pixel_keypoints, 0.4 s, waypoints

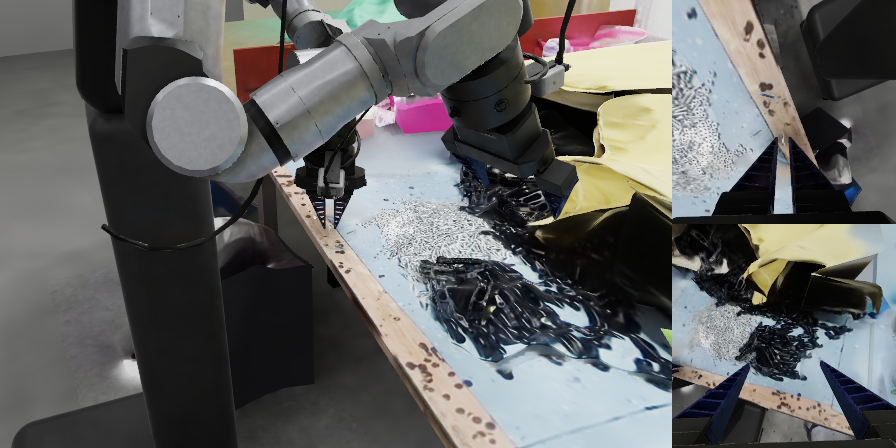R 228 -36 751, 45 53 72, 62 39 -68, 103. L -11 0 1094, -1 91 42, -100 -1 1, 17. Camera 556, 0 -87 -50

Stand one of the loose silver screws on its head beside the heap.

L493429461483502499506502499
